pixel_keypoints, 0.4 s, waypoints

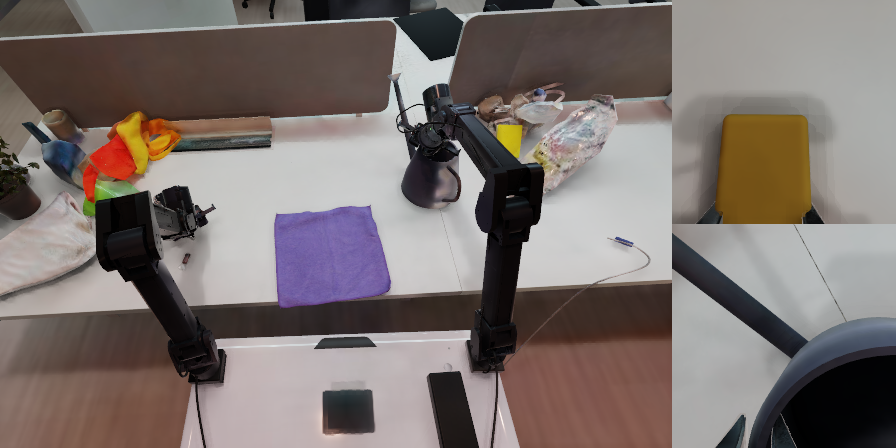R 235 -217 979, -3 2 100, 88 47 2, 13. L -436 -3 1029, -38 -2 93, 80 -51 32, 33. Camera 847, -3 -57 -82

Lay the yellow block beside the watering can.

R602368445579380451594391453 L353493425363485432357489444
